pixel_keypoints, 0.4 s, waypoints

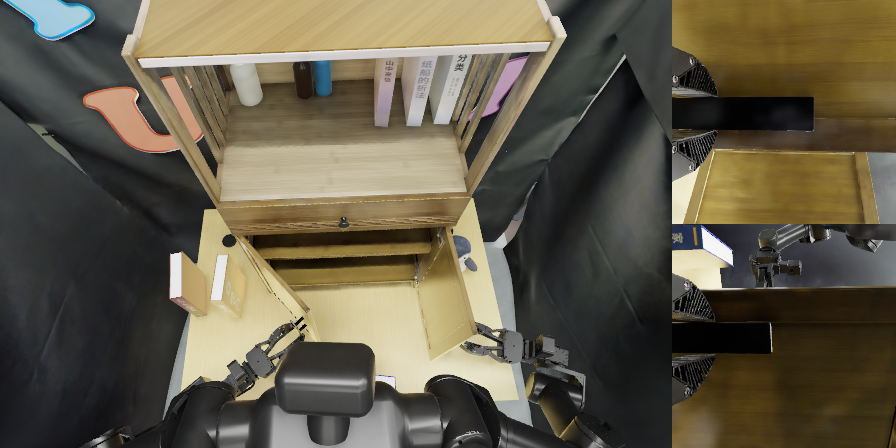R 352 312 1070, -97 -22 12, 25 -87 42, 30. L -114 315 1116, 76 -59 27, 65 68 -35, 30. Camera 1427, -2 -44 -90

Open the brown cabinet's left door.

R669682501624688496628643509 L403707499444684493438666492
